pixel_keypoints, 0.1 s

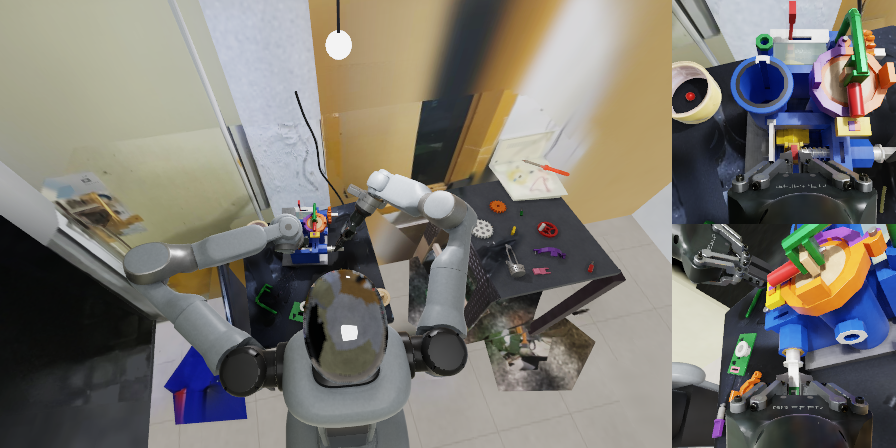R -1 92 1321, -55 79 28, -1 -34 94, 12. L -134 82 1297, 4 20 98, 100 -5 -3, 8. Camera 1247, -2 -54 -84

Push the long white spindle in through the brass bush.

R522503508500538504500535496 L459526500467533500462534500
